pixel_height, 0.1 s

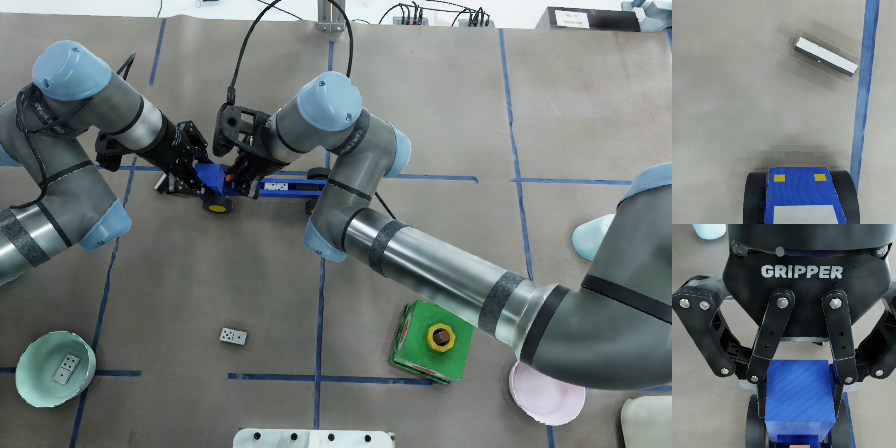R -181 731 361, -60 80 2, 3 0 100, 25. L -227 735 360, 34 94 -3, 3 2 100, 47. Camera 807, 1 94 35, 100 -1 0

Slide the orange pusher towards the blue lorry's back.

R233180073500500500499 L209179072500500500459
